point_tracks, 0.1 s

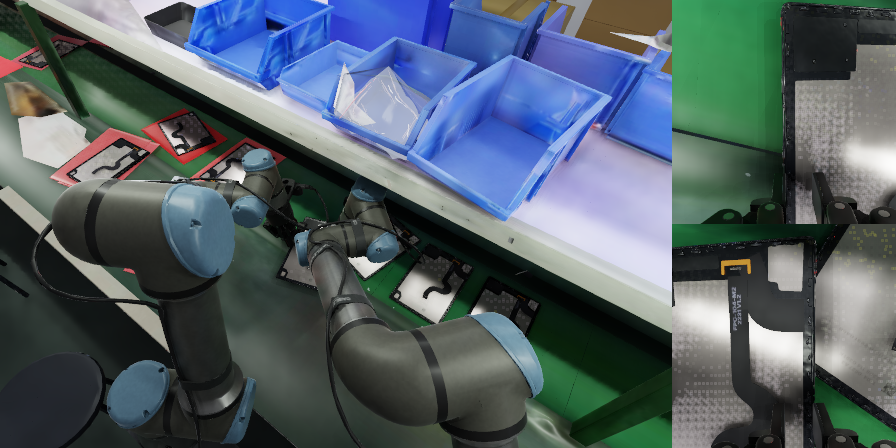R 6 89 1132, -22 55 81, 92 38 -1, 21. L -127 56 1158, 21 66 72, 93 10 -37, 21. Camera 975, 0 -62 -78
0: (348.1, 232.8, 1.035)
1: (331.4, 251.9, 1.132)
2: (344.6, 257.5, 1.132)
10: (280.1, 215.3, 1.072)
11: (299.1, 243.6, 1.151)
12: (286.9, 242.1, 1.166)

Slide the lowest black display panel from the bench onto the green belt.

0: (348.0, 229.1, 1.041)
1: (331.5, 248.0, 1.139)
2: (344.3, 253.7, 1.138)
10: (282.6, 211.2, 1.082)
11: (301.1, 239.8, 1.160)
12: (289.2, 238.0, 1.176)
